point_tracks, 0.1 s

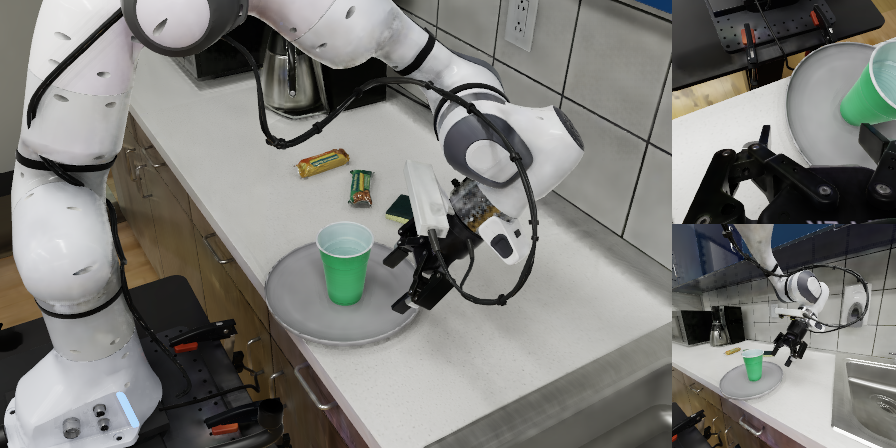R 81 94 1071, -61 62 49, -9 -67 74, 88. Camera 818, -1 -81 -59
0: (446.9, 237.8, 1.012)
1: (396.8, 315.6, 1.031)
2: (385.9, 262.1, 1.110)

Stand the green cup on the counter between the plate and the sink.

0: (465.8, 257.2, 1.046)
1: (394.2, 311.8, 1.066)
2: (400.5, 260.9, 1.146)
